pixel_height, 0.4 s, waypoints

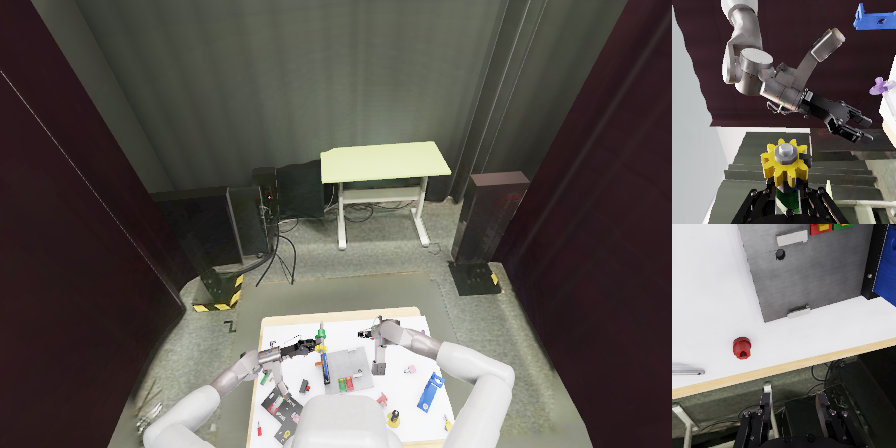R 86 1209 551, -24 89 38, -97 -26 -2, 44. L -98 1069 461, 97 -10 24, 10 99 2, 20. Camera 1386, -2 71 71, 100 3 0

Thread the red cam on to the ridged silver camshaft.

R371335132507505486501 L319343317500500500480
